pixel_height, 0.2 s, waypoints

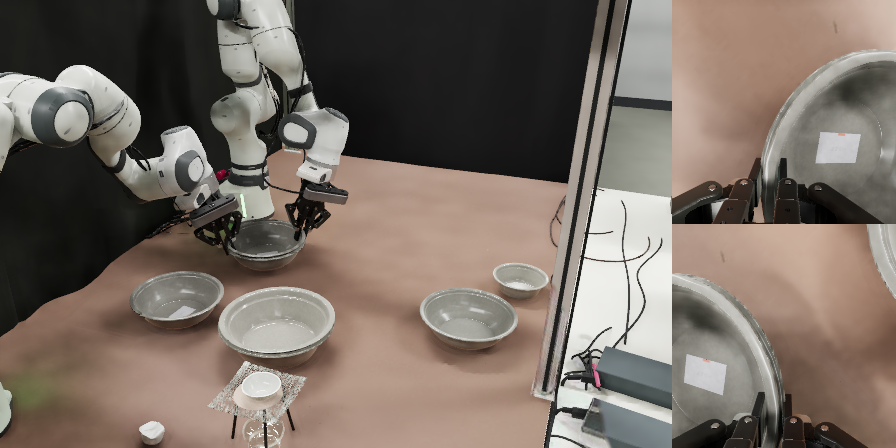R -284 787 1510, 28 96 10, -88 30 -38, 16. L -98 788 1583, -29 95 -13, -87 -32 -37, 16. Camera 860, 0 43 90, 100 0 0

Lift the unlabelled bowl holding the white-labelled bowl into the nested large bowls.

R227229129502500501484 L299217126502501498484
